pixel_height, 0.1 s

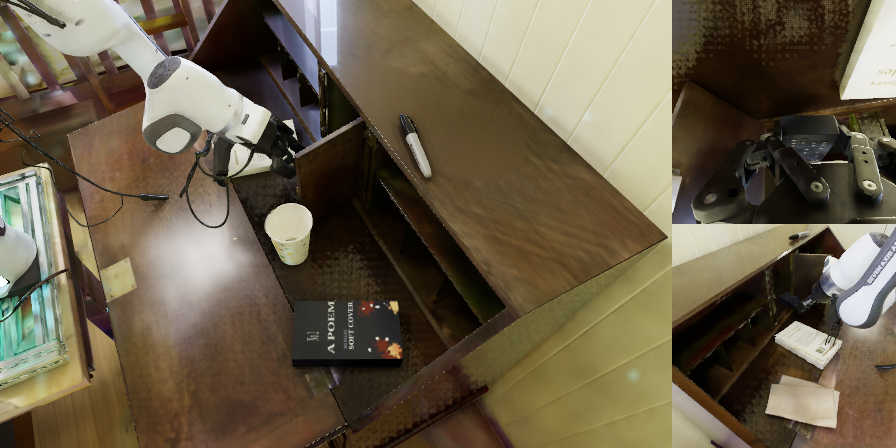R -69 728 641, 64 76 9, -14 0 99, 59. Camera 778, 0 84 55, 100 0 0

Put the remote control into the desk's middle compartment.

R305164044500501499460
